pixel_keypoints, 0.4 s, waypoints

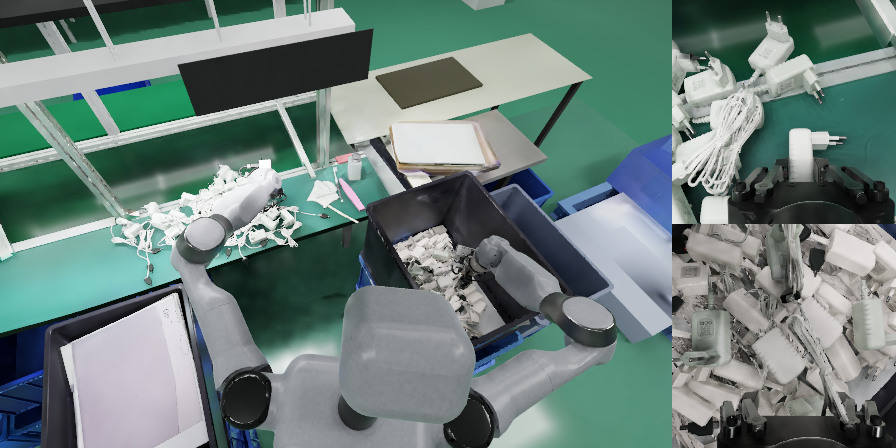R 463 210 1354, -7 42 91, 33 -85 42, 67. L -250 -108 1405, -9 7 99, 99 -9 9, 24. Camera 1134, 3 -56 -83

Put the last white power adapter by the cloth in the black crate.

R643558422622579443624538426 L428435436439441440433442444
